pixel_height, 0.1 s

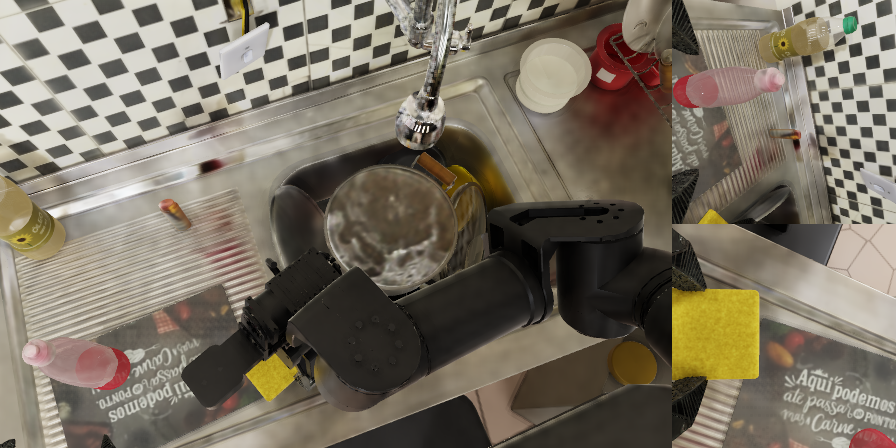R -76 757 91, -15 98 -11, -67 -2 74, 70. L -292 628 -2, -5 58 81, 100 2 5, 95. Camera 844, 0 94 35, 100 0 0

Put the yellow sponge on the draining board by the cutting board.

R280353038499501499493
